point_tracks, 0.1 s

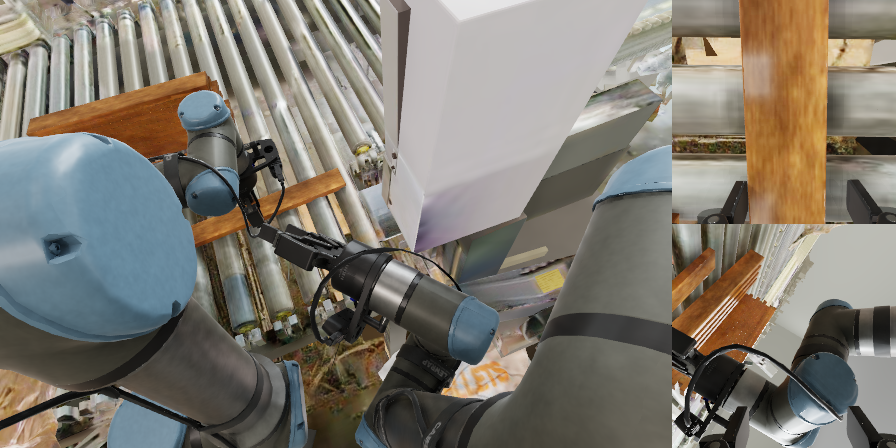R -88 11 587, -86 -39 35, -37 -1 -93, 70. L -178 -28 885, 12 49 86, 36 78 -50, 70. Camera 743, -13 -49 -86
0: (346.9, 264.9, 0.545)
1: (291.8, 230.9, 0.629)
2: (261.0, 231.2, 0.545)
10: (238.9, 180.3, 0.781)
11: (262.3, 227.5, 0.862)
12: (251.8, 196.7, 0.907)

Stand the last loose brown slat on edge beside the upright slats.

0: (347.1, 265.3, 0.546)
1: (290.4, 235.0, 0.630)
2: (263.1, 227.1, 0.545)
10: (238.5, 178.9, 0.783)
11: (259.2, 218.6, 0.874)
12: (253.7, 202.3, 0.898)
